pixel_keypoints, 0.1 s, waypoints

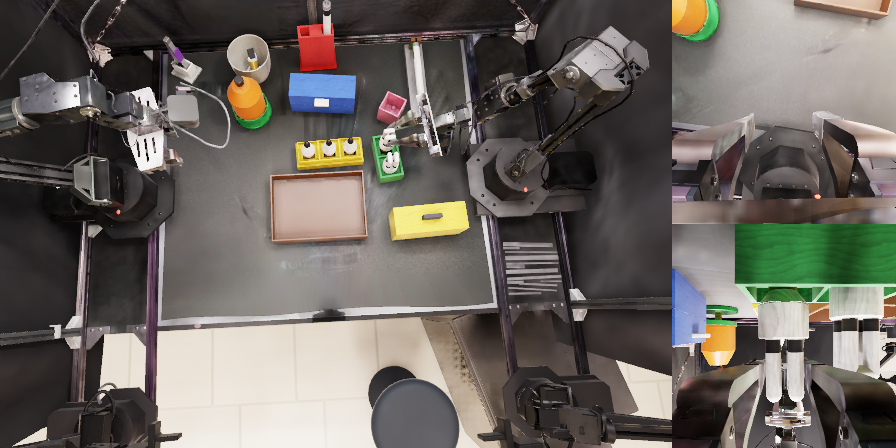R 130 -211 978, -92 22 31, 17 97 -19, 27. L -320 -151 810, 15 15 98, 21 96 -18, 47. Camera 1020, 0 -19 -98

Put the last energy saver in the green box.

R602351510553367507554379512 L303352499343409500339367498
